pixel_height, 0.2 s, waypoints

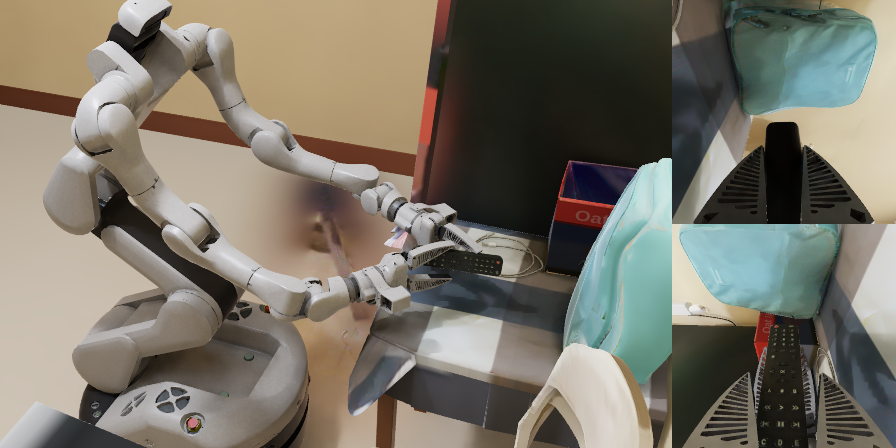R 258 1125 1488, 91 0 42, 0 100 0, 86. L 322 1122 1495, 61 0 -79, -1 -100 0, 49. Base. Camera 1252, 0 56 83, 100 0 0

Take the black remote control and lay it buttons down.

R447262127500500500505 L474259130500500500459 B500500500
